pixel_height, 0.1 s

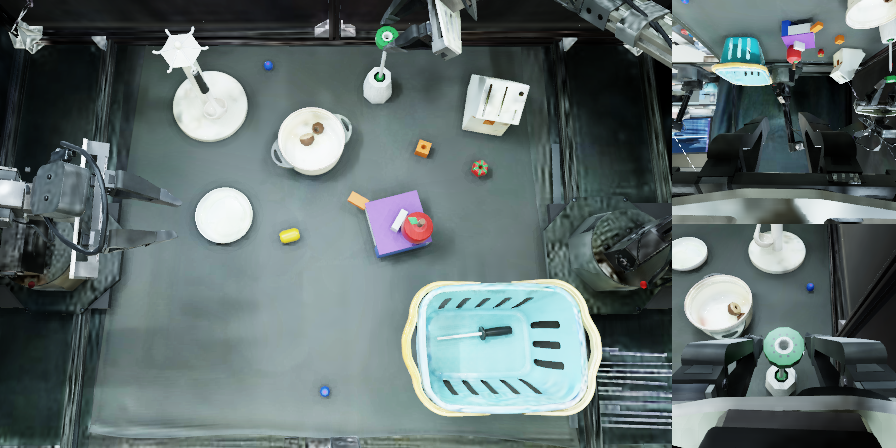R 85 669 442, -76 65 -4, -7 -2 100, 34. L -199 560 126, 89 45 -1, 0 0 100, 31. Camera 850, 0 98 21, 100 0 0

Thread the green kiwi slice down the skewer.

R388037176498501501466 L167218290500500500500
